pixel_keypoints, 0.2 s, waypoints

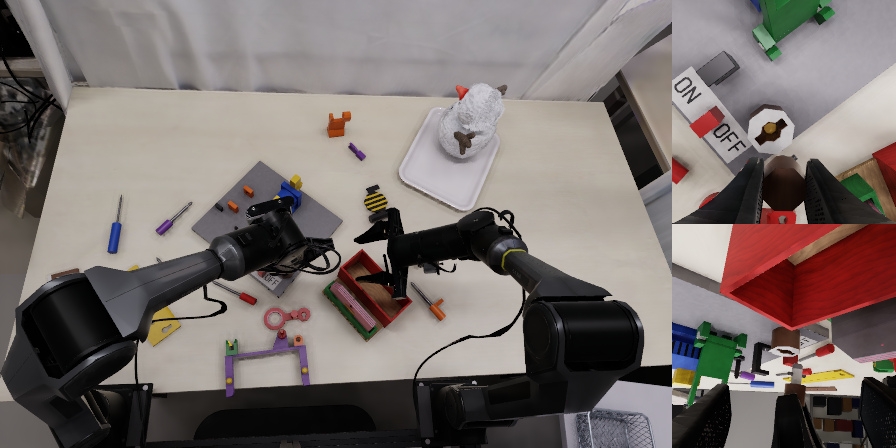R 52 67 789, -80 22 56, 2 94 -34, 68. L -89 69 789, -6 23 97, 97 -22 12, 21. Camera 859, 11 -41 -91

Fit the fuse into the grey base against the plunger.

R586535499527519500529591497 L451537509456547508445550510
